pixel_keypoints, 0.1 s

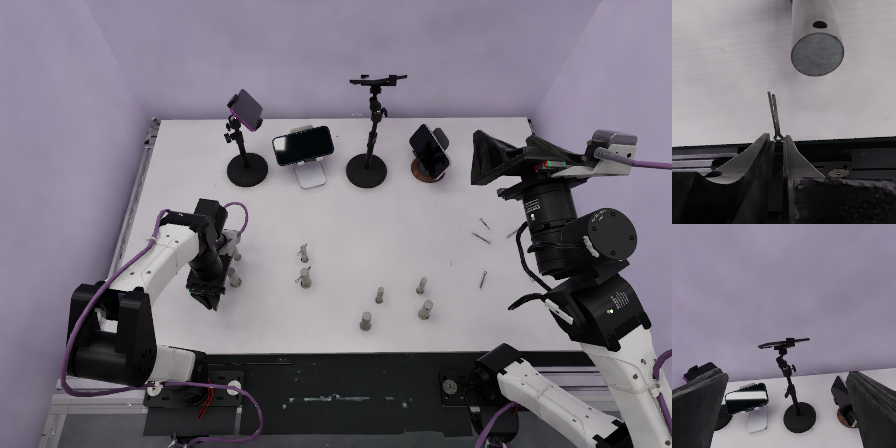R 246 -119 617, -10 -96 26, 93 0 36, 86. L -266 170 951, -2 53 85, 99 13 -6, 6. Camera 960, 0 -52 -85

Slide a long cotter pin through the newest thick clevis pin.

R692496500641371498703378501 L369572496387609497379606498
